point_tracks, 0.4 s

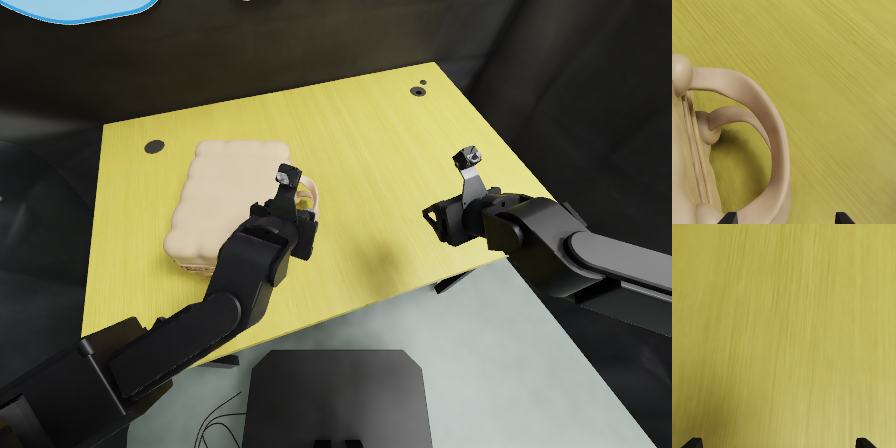R 189 -26 498, -29 -17 94, 91 -34 22, 49. L -62 -22 482, 23 -40 88, 95 30 -11, 32. Base. Camera 610, 2 -49 -87
0: (493.8, 219.9, 0.384)
1: (423.1, 216.1, 0.490)
2: (454.7, 203.5, 0.505)
10: (271.0, 243.0, 0.376)
11: (314.7, 215.8, 0.479)
12: (287.4, 207.2, 0.485)
base: (0.000, 0.000, 0.000)

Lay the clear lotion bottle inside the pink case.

0: (493.8, 219.8, 0.384)
1: (422.9, 216.1, 0.490)
2: (454.9, 203.4, 0.505)
10: (266.4, 244.4, 0.368)
11: (314.1, 216.2, 0.469)
12: (286.3, 207.6, 0.477)
